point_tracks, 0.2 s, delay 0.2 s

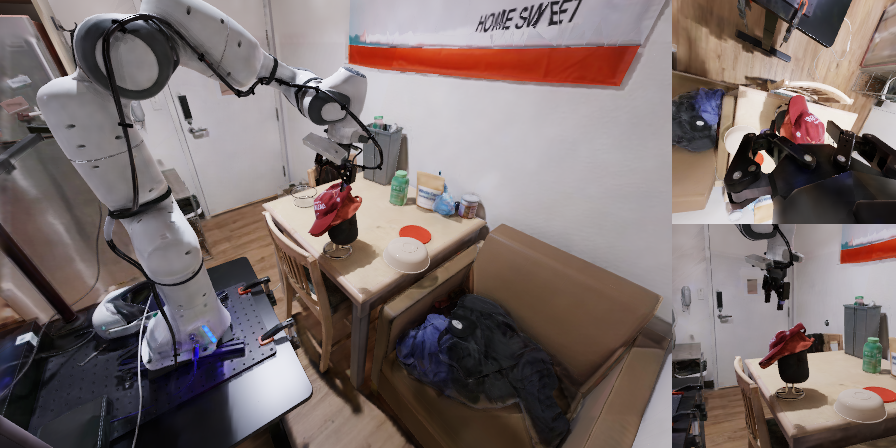R -15 -131 904, -18 73 66, -76 -53 38, 88. Camera 819, 0 -82 -57
0: (338.1, 152.2, 0.824)
1: (344.1, 192.6, 0.884)
2: (319.6, 177.1, 0.924)

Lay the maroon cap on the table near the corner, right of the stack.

0: (355.4, 149.5, 0.882)
1: (358.4, 185.5, 0.958)
2: (332.7, 170.9, 0.977)
